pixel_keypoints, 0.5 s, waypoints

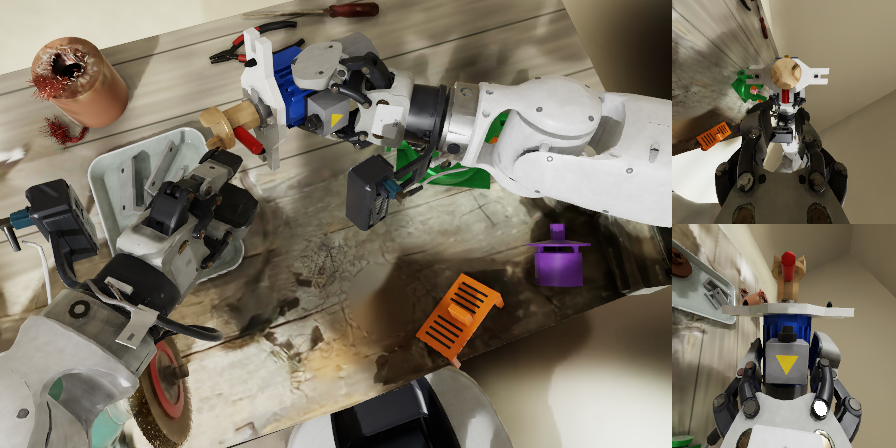R -37 -134 482, -98 -19 9, 3 -56 -83, 65. L -95 -40 411, 39 -71 58, 7 -61 -79, 29. Camera 703, 4 -21 -98

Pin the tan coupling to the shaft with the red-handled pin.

R599324479489314482483268549 L318569558411398545396453565
